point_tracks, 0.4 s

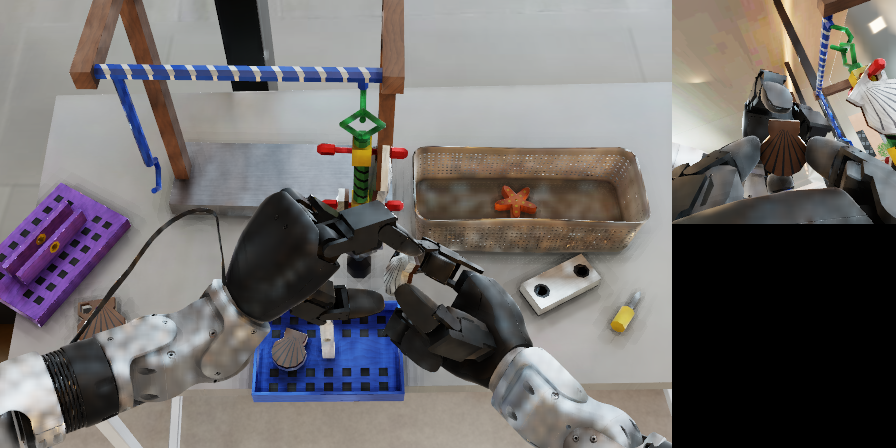R 52 43 608, -77 -47 -44, -8 -61 79, 31, tips -21 79 124, -19 118 116, -53 60 57. L 45 39 601, 85 12 51, 42 -73 -54, 51, tips 5 51 129, 5 112 133, 42 40 58. Camera 702, -2 -55 -83
0: (498.9, 335.6, 0.661)
1: (404.7, 298.2, 0.588)
2: (395.2, 256.0, 0.628)
3: (-0.021, 0.079, 0.124)
4: (-0.019, 0.118, 0.116)
5: (-0.053, 0.060, 0.057)
10: (255.7, 259.4, 0.540)
11: (412.6, 241.4, 0.582)
12: (371.7, 302.9, 0.620)
13: (0.005, 0.051, 0.129)
14: (0.005, 0.112, 0.133)
15: (0.042, 0.040, 0.058)

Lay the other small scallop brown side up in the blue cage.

0: (506.0, 336.3, 0.663)
1: (399.1, 295.6, 0.608)
2: (395.9, 278.8, 0.624)
4: (-0.019, 0.119, 0.116)
5: (-0.053, 0.060, 0.056)
10: (176.3, 232.9, 0.522)
11: (346.2, 213.1, 0.562)
12: (304.9, 284.2, 0.604)
13: (0.005, 0.052, 0.129)
14: (0.005, 0.111, 0.133)
